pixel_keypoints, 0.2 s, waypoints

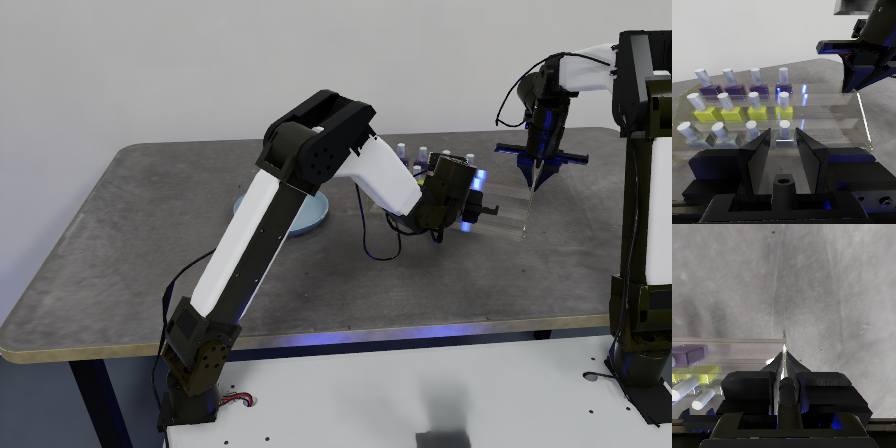R 393 -75 1055, 7 74 67, 92 20 -32, 4. L 232 -47 1025, 36 -14 92, 92 20 -33, 34. Camera 581, -1 -85 -53

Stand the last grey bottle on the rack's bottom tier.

R707368500692442499700444501 L608471462634464465602456467
